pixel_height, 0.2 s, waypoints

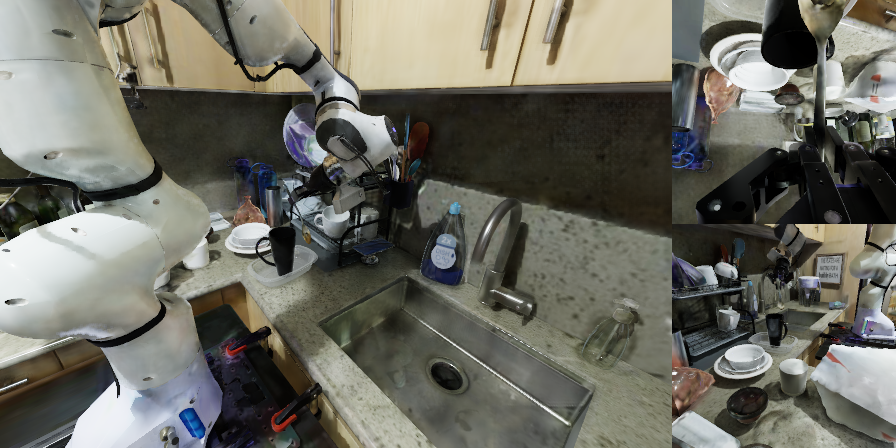R -115 258 738, -69 60 41, -52 -1 -86, 10. Camera 702, 1 41 91, 100 -2 0

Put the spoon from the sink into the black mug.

R285187473508502509490
